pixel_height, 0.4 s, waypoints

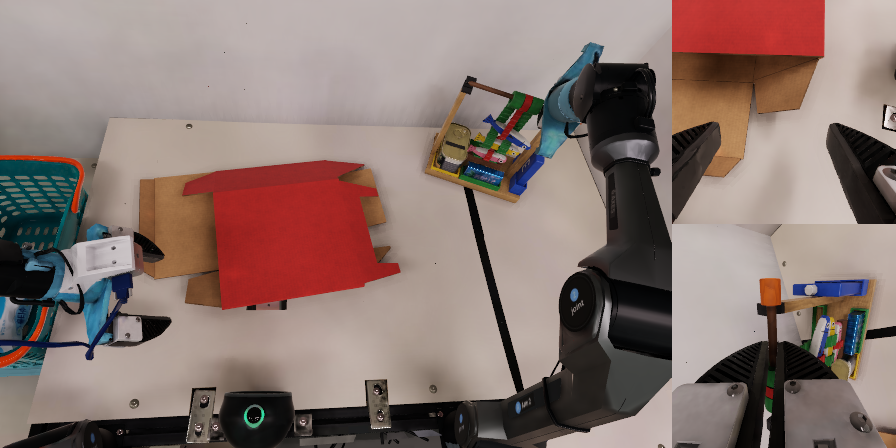R 412 468 496, 29 72 63, -24 69 -68, 7. L -212 622 207, 58 79 19, 25 5 -97, 92. Camera 711, 9 88 47, 99 -10 0

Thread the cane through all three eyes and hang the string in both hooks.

R544113225496500500493 L157289089499499500501
